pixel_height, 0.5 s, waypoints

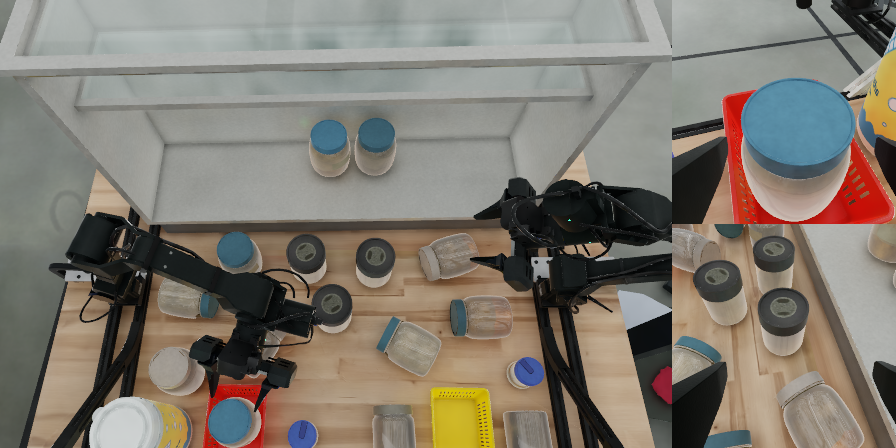R 232 795 331, -77 62 15, 19 0 98, 79. L -204 926 77, -25 49 -83, -96 0 29, 79. Camera 1051, -2 91 41, 100 2 0

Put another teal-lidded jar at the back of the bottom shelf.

R479238258500500500501 L230421104500501499501
